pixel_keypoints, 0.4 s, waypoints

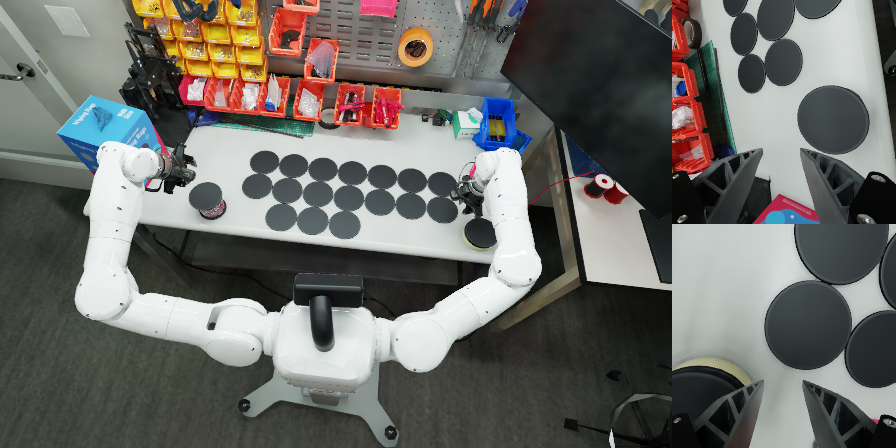R 437 -57 1322, -4 38 92, -17 -91 37, 32. L -445 -162 1193, 18 -3 98, -32 94 9, 32. Camera 1202, 2 -48 -88

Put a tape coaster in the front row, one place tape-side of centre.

R653450512642487509637463512 L333415500354436500359408500
